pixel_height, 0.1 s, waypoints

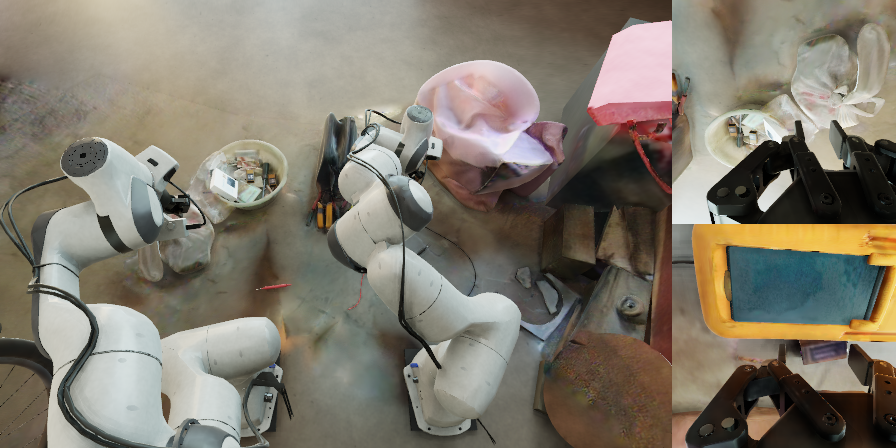R 257 1088 761, 8 99 11, -54 -5 84, 62. L -377 782 433, -3 97 25, -99 0 -15, 31. Camera 1117, 1 89 46, 100 -1 0

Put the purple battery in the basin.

R405175019503499501500 L172214335499500500499
